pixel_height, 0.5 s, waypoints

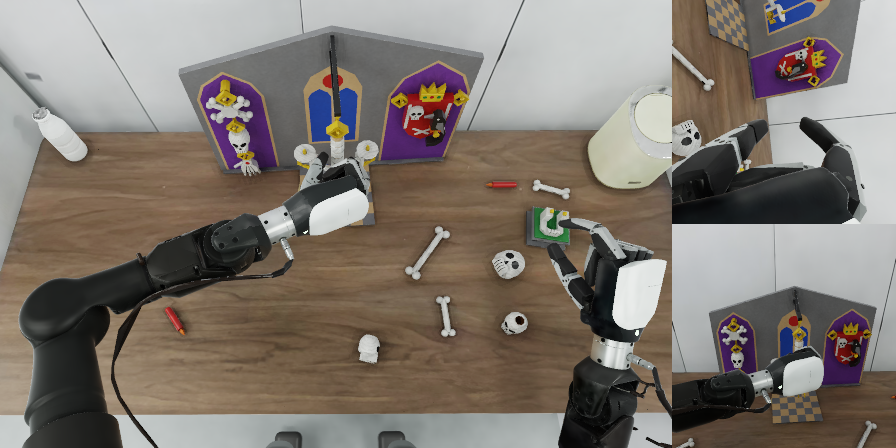R 321 601 249, -42 37 83, 11 -89 45, 31, tips -9 129 179, -6 181 173, -12 129 110, -34 125 105, -51 127 109. L 2 635 399, -6 26 96, 96 26 -1, 33, tips 54 129 170, 49 184 164, 41 131 105, 62 128 97, 78 128 96. Camera 849, 0 91 41, 100 0 0

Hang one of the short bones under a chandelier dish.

R560236248500500500507t500502500i500499500m500500500 L340184221478491493508t500501500
